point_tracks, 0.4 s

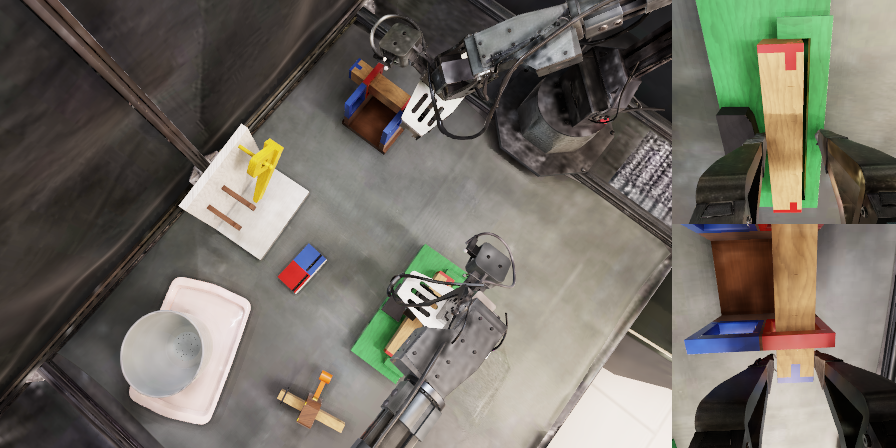R 145 -188 731, -15 7 99, 62 -77 14, 28. L 145 146 693, -3 16 99, 81 59 -7, 39. Camera 766, 0 -18 -98
0: (450.0, 86.2, 0.613)
1: (412.7, 123.5, 0.728)
2: (429.4, 102.9, 0.735)
10: (446.8, 318.4, 0.575)
11: (440.9, 325.5, 0.691)
12: (410.6, 303.3, 0.695)

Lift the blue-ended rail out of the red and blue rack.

0: (458.1, 91.1, 0.609)
1: (424.3, 121.7, 0.726)
2: (431.2, 113.0, 0.729)
10: (449.3, 320.2, 0.575)
11: (443.4, 327.2, 0.691)
12: (412.4, 304.7, 0.695)
